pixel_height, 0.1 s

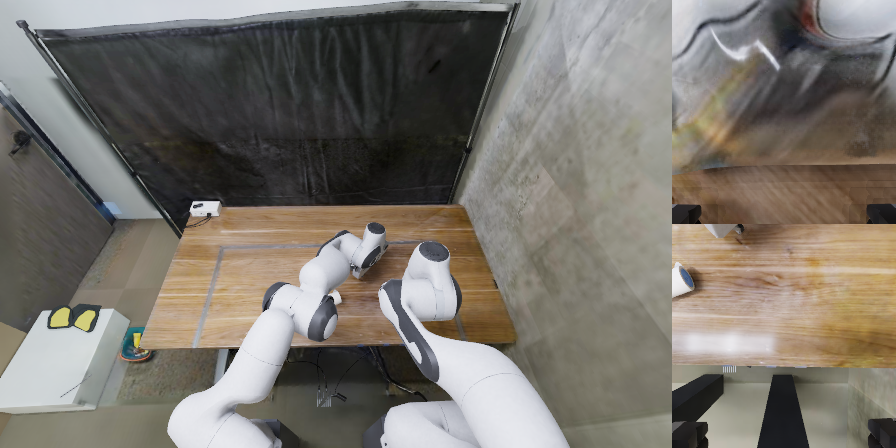R 240 847 387, 0 100 0, 100 0 6, 78. L 165 1141 687, 0 100 -1, 67 1 74, 78. Camera 1165, 1 77 64, 100 -2 0

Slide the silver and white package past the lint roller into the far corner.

L367266022500500500500
